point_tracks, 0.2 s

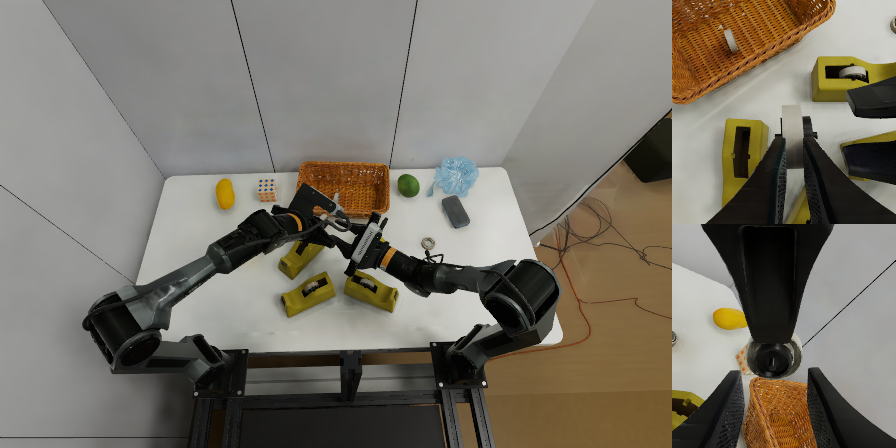R 3 16 842, -82 -46 34, 39 -89 -26, 35. L -44 -2 834, 37 -7 93, 83 48 -30, 10. Camera 974, -2 -52 -86
0: (380.7, 255.1, 0.801)
1: (332.9, 240.6, 0.849)
2: (341.8, 220.3, 0.835)
10: (292.8, 226.9, 0.723)
11: (322.6, 226.2, 0.830)
12: (312.4, 220.1, 0.839)

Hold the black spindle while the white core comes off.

0: (379.8, 254.9, 0.801)
1: (332.0, 239.9, 0.848)
2: (341.0, 219.9, 0.834)
10: (292.4, 225.4, 0.721)
11: (321.0, 223.6, 0.829)
12: (314.1, 219.6, 0.835)
